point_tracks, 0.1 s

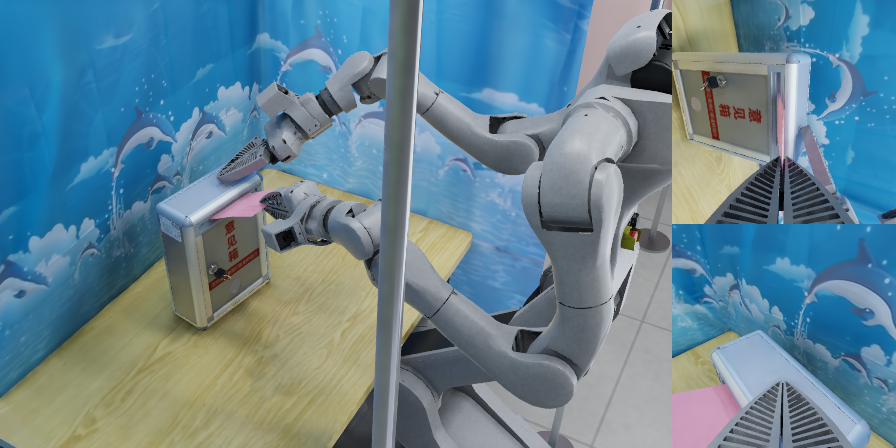R -219 -93 1639, -81 55 19, -22 -59 78, 0. L -126 -39 1546, -53 -15 83, -32 -88 -36, 1. Camera 1206, 0 -80 -60
0: (273.3, 141.5, 1.617)
1: (225.0, 179.2, 1.631)
2: (223.8, 173.6, 1.647)
10: (299.8, 211.6, 1.446)
11: (265.7, 197.7, 1.543)
12: (269.6, 207.7, 1.550)

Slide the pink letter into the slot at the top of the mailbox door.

0: (274.7, 145.4, 1.620)
1: (227.3, 183.9, 1.635)
2: (226.1, 178.5, 1.651)
10: (291.8, 206.6, 1.448)
11: (258.5, 195.7, 1.546)
12: (262.5, 205.3, 1.552)
